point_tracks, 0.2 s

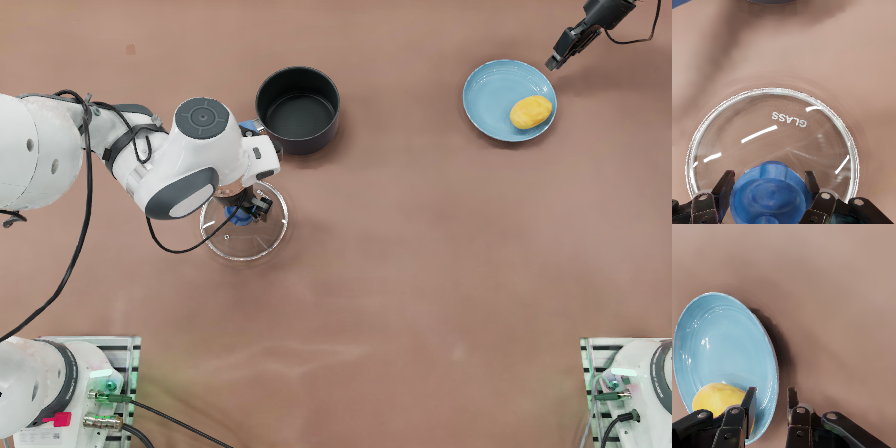R 465 -340 1149, -43 55 72, 70 -30 65, 27. L -180 -25 1048, -1 32 95, 91 39 -12, 60. Camera 1049, -1 -32 -95
0: (600.6, 15.8, 1.063)
1: (551.6, 64.0, 1.134)
2: (561.2, 61.6, 1.164)
10: (231.7, 186.7, 0.934)
11: (261.2, 218.9, 1.043)
12: (223.9, 203.0, 1.053)

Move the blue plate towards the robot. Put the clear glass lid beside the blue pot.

0: (597.4, 13.3, 1.065)
1: (549.9, 62.5, 1.137)
2: (559.7, 59.6, 1.167)
10: (230.1, 185.4, 0.934)
11: (250.4, 213.4, 1.046)
12: (231.6, 205.4, 1.050)
